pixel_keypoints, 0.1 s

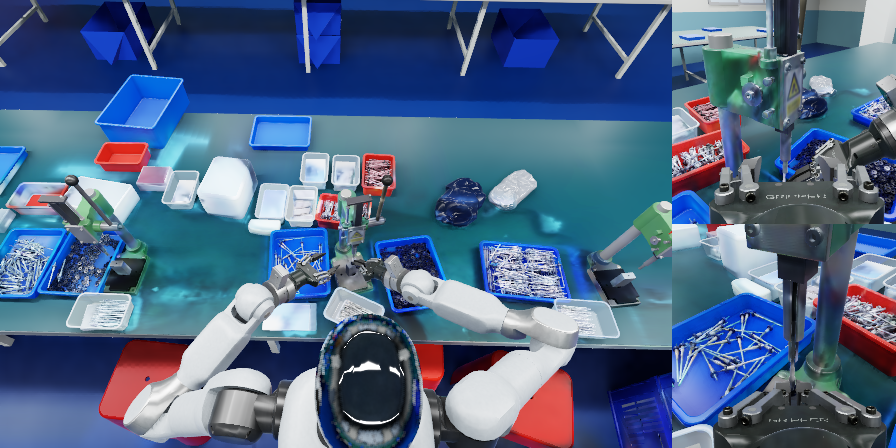R 65 136 1306, -59 -18 78, 72 -56 41, 6. L -16 113 1141, 67 -32 67, 70 58 -42, 60. Camera 1273, 1 -57 -82

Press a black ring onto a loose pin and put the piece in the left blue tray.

R541570500517559502520554498 L469561449507548454490526451
